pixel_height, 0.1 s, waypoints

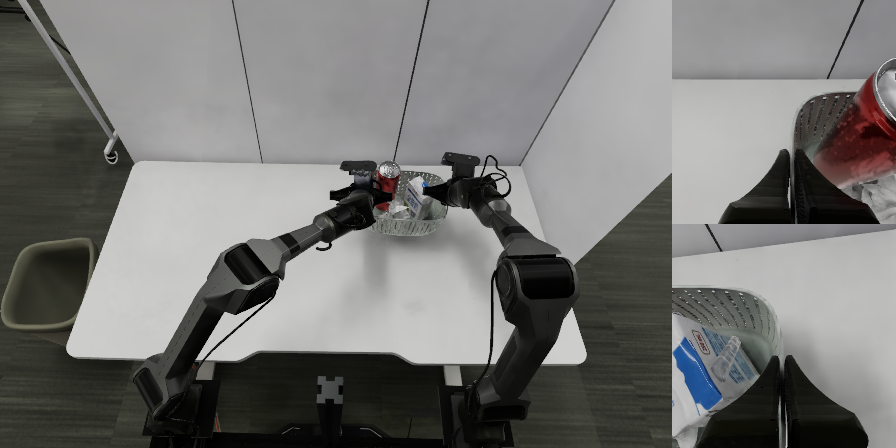R 281 816 622, 0 81 59, 99 6 -8, 2. L 72 815 634, 11 66 75, 99 -7 -8, 2. Camera 959, 1 84 55, 100 -1 0

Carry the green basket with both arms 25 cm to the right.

R459201123500498500498 L376194127498499500498
